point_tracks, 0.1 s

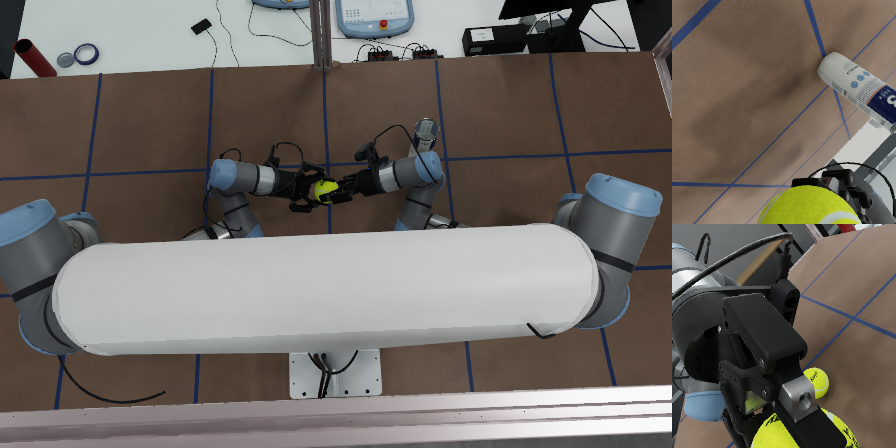R -28 -87 1466, -88 19 44, 31 -47 83, 68. L -20 -90 1464, 89 12 44, 30 -89 -35, 68. Camera 1587, -2 -33 -94
0: (364.9, 183.2, 1.413)
1: (320.7, 199.7, 1.430)
2: (331.2, 186.4, 1.502)
10: (288.9, 185.0, 1.411)
11: (333.6, 177.1, 1.448)
12: (324.3, 205.9, 1.479)

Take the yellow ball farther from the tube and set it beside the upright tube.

0: (365.7, 183.0, 1.412)
1: (323.9, 196.4, 1.445)
2: (329.6, 189.1, 1.485)
10: (288.8, 185.0, 1.411)
11: (331.5, 183.6, 1.455)
12: (326.4, 199.6, 1.472)
